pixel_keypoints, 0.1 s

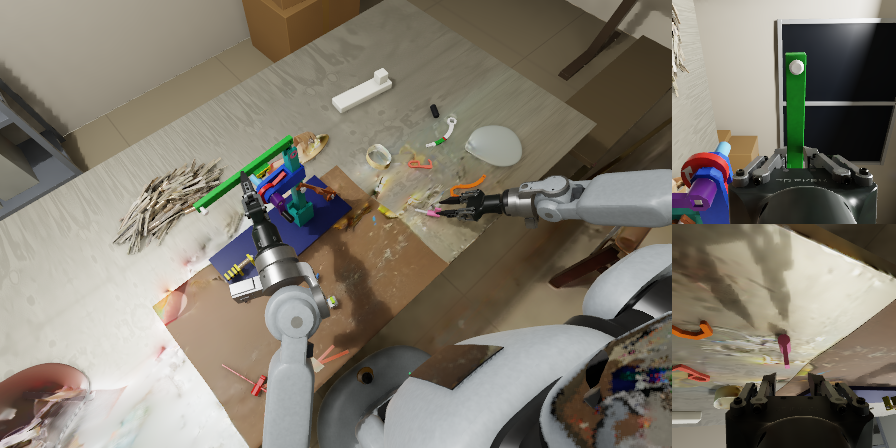R 308 -47 1023, -76 5 65, -38 78 -50, 38. L -186 -92 710, -40 -82 40, -2 -43 -90, 20. Camera 960, 0 -44 -90

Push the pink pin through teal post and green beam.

R649474508609466509604493507 L427506500407428513410436488
